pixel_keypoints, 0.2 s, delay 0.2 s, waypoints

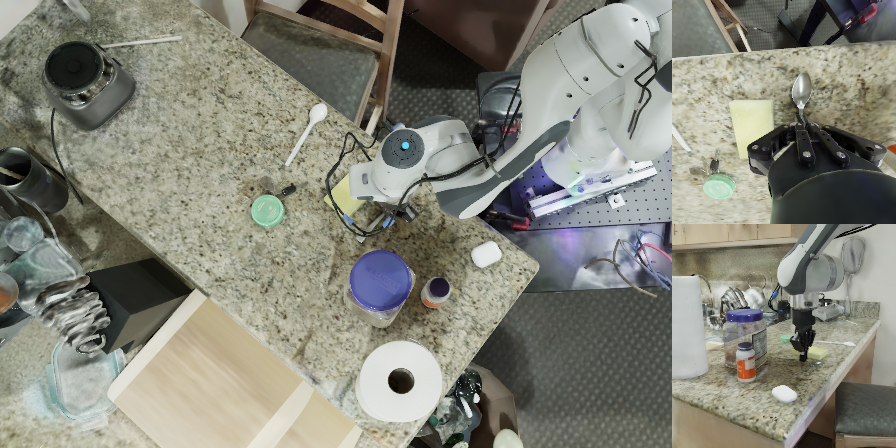R 113 -33 1444, 0 26 97, 72 67 -18, 5. Camera 1401, 0 -27 -96

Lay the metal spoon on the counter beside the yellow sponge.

R556452500550474499555483500
